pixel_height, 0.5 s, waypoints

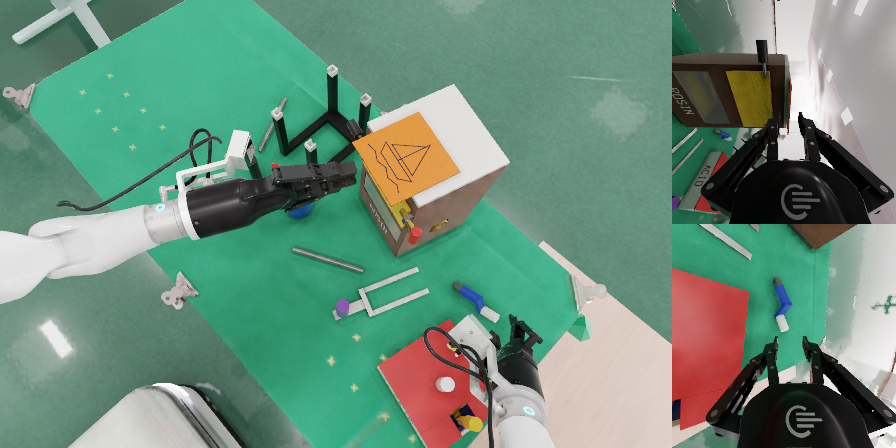R 305 827 100, 28 79 55, 60 -59 54, 43. L 18 605 301, 96 -2 27, -2 -100 0, 31. Camera 895, 0 94 34, 100 0 0

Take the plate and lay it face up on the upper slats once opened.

R503329068531589562494 L377171291500506501495
